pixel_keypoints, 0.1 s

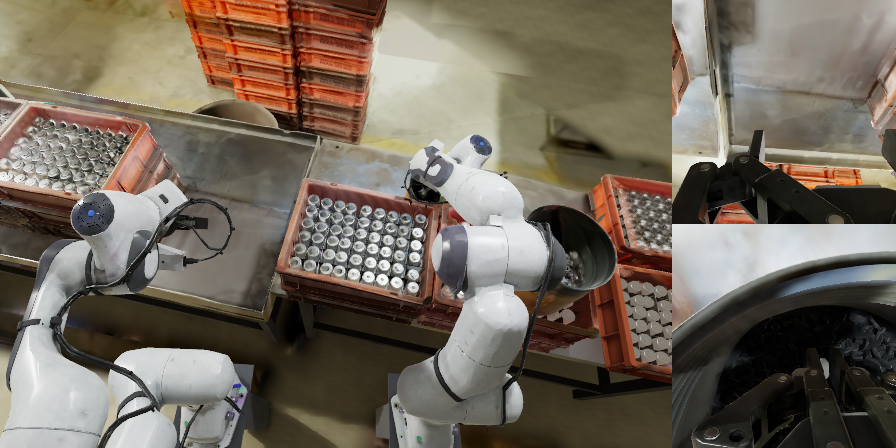R 303 -110 1278, -23 29 93, 71 -61 36, 12. L -376 -3 918, 2 4 100, -100 -7 3, 88. Camera 1192, 1 -49 -87

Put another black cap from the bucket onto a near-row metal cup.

R608427493588453493590447490
